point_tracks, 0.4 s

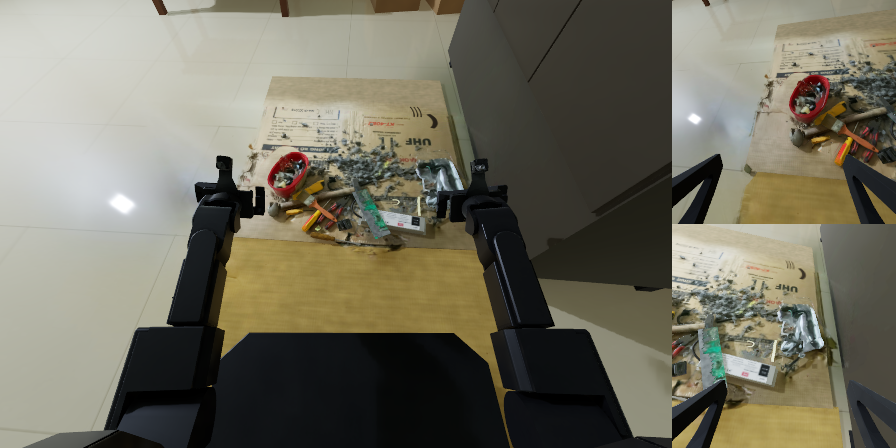R 313 -75 637, 11 -44 89, 98 -8 -17, 99. L -243 -86 636, -9 -48 87, 99 6 14, 99. Base. Camera 882, -1 -50 -86
0: (481.0, 213.1, 0.530)
1: (437.1, 196.1, 0.647)
2: (488.1, 191.3, 0.627)
10: (224.2, 210.3, 0.531)
11: (262.7, 190.9, 0.644)
12: (212.7, 187.3, 0.628)
base: (0.000, 0.000, 0.000)

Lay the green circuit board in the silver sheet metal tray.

base: (0.020, 0.000, 0.004)
